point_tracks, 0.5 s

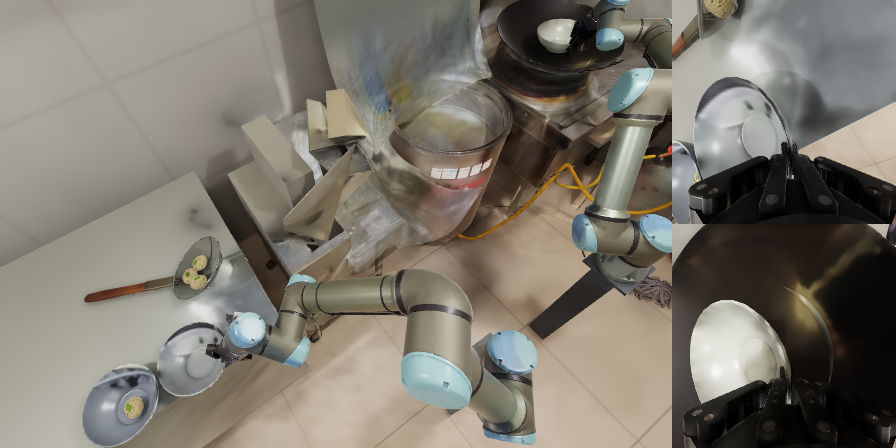R 979 -741 1511, 9 9 99, 0 100 -9, 5. L -326 394 1061, -41 50 77, 91 24 33, 5. Camera 1122, -9 -55 -83
0: (586.8, 29.4, 1.392)
1: (569.5, 44.4, 1.512)
2: (569.8, 50.1, 1.510)
10: (232.9, 348.3, 0.969)
11: (229.6, 358.3, 1.065)
12: (220.8, 357.2, 1.057)

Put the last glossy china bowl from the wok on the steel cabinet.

0: (600.6, 12.6, 1.308)
1: (581.2, 30.3, 1.428)
2: (581.5, 35.2, 1.426)
10: (232.9, 348.3, 0.969)
11: (228.6, 358.1, 1.064)
12: (221.8, 357.3, 1.058)
